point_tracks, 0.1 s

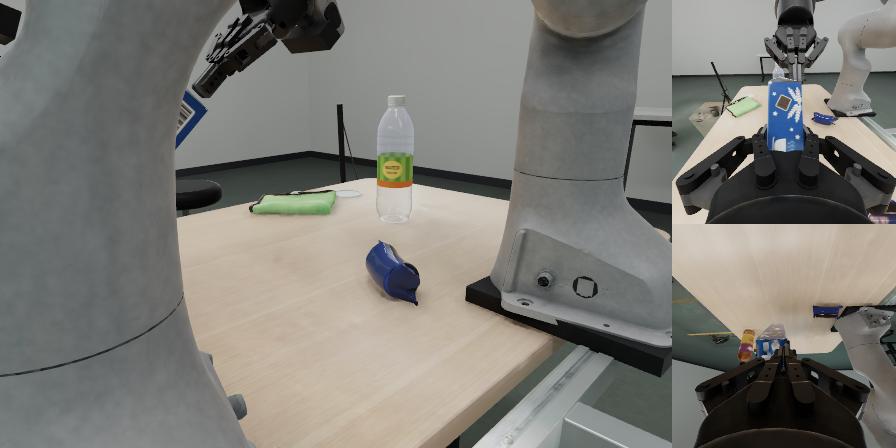R -150 -170 567, -55 80 -22, 62 21 -76, 1. L -233 -101 549, 73 18 66, 62 22 -75, 47. Camera 256, -1 -96 -29
0: (268.1, 9.8, 0.594)
1: (205.5, 81.2, 0.575)
2: (213.0, 81.0, 0.559)
10: (9.2, 99.4, 0.470)
11: (142.0, 138.5, 0.524)
12: (124.3, 133.8, 0.574)

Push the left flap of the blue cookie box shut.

0: (261.9, 20.1, 0.598)
1: (199.5, 91.5, 0.580)
2: (206.3, 91.8, 0.564)
10: (9.2, 99.5, 0.470)
11: (142.0, 138.6, 0.523)
12: (124.3, 133.8, 0.574)
